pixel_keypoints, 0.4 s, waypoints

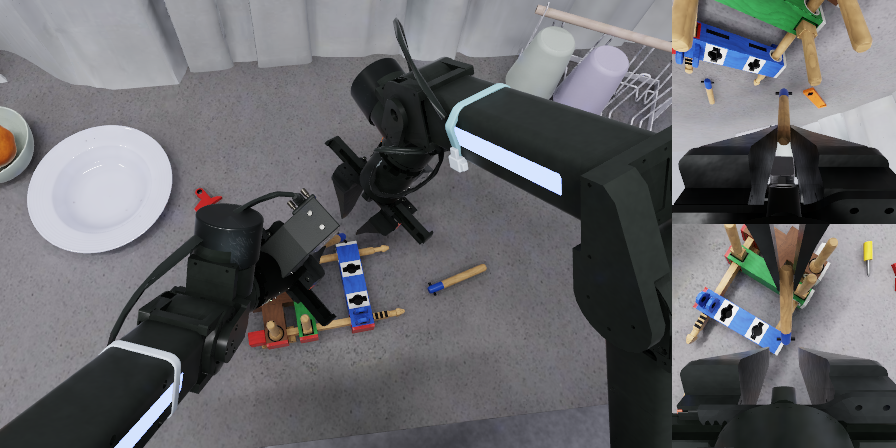R 24 -4 679, -35 51 79, -65 -73 19, 27. L -27 31 649, 50 -24 83, -66 -73 18, 11. Camera 756, 1 -38 -92

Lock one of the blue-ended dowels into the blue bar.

R598389497567492498541451498 L430575474477524485489539487
